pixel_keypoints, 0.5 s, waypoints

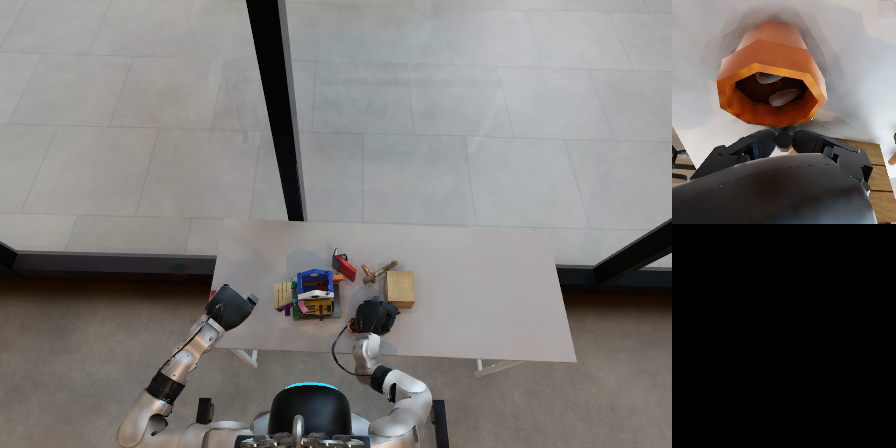R 138 252 1106, 61 21 77, -28 -85 45, 14, tips -19 78 127, -19 97 121, -51 43 53. L -234 200 946, -13 20 97, 81 -54 22, 0, tips 18 80 120, 12 81 120, 47 33 51. Camera 1110, 2 -45 -89

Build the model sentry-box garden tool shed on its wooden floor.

R523632477549639482547628477t500500500i500500500 L395627500405623500397630500t500500500i500500500
